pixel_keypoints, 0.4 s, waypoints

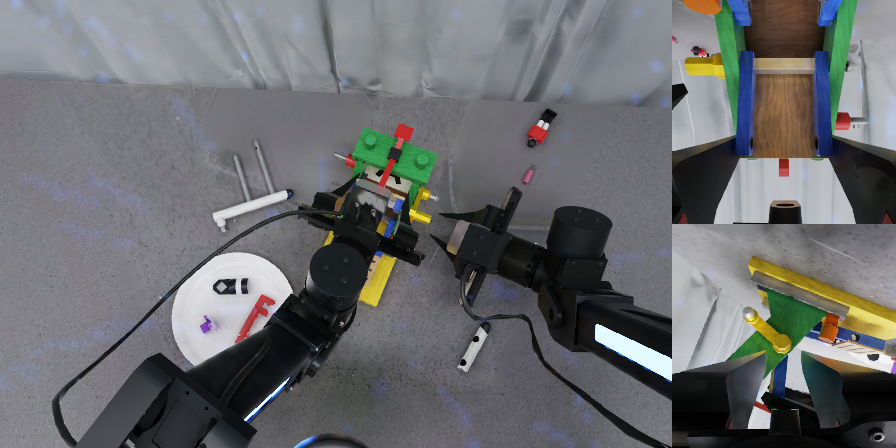R 154 6 700, -71 -36 60, -37 92 11, 31. L 60 -44 667, 39 -77 51, -92 -38 12, 70. Camera 768, 0 -31 -95

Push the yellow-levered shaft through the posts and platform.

R684556500614479500598532500 L513552503517430502574464504
